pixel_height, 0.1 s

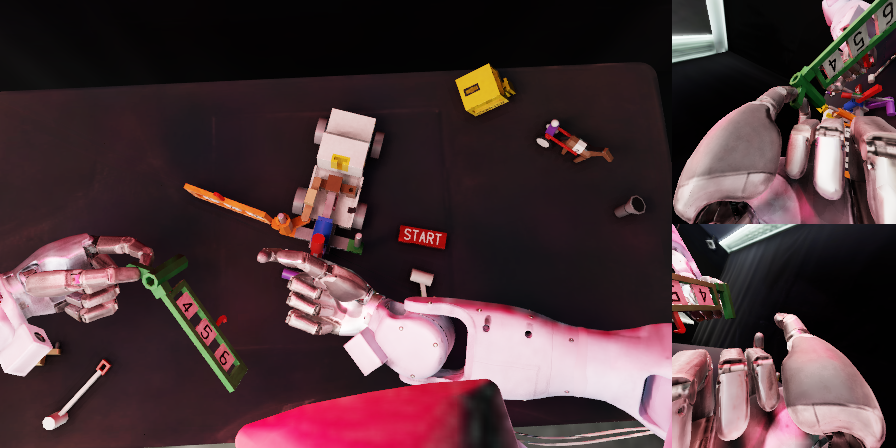R -77 724 105, -74 -64 21, 63 -77 -9, 33, tips -53 -68 200, -49 -109 200, -28 -75 101, -8 -76 93, 11 -84 84. L -231 689 90, 96 -25 -11, 27 85 46, 9, tips -43 86 191, -43 103 190, -28 79 97, -7 80 91, 12 87 82. Camera 946, 0 98 20, 100 0 0

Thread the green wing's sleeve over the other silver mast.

R266256217501499504502t500499500i500500500 L150263257499492484491t500500500i500500500m500500500r500500500
